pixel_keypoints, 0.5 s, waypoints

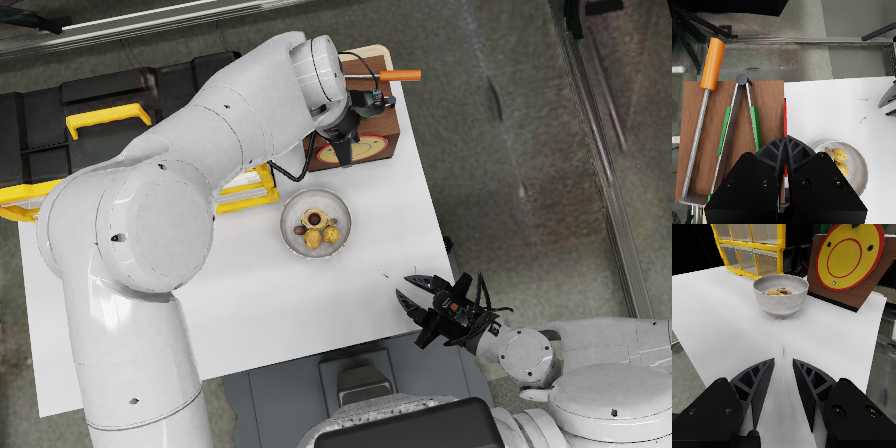R 133 120 981, -66 -37 66, 60 -78 16, 25. L 27 -145 907, 28 13 95, 18 96 -19, 3. Camera 1025, 0 -20 -98

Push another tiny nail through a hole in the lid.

R603628539549594537560572536 L496337500517379501515364499
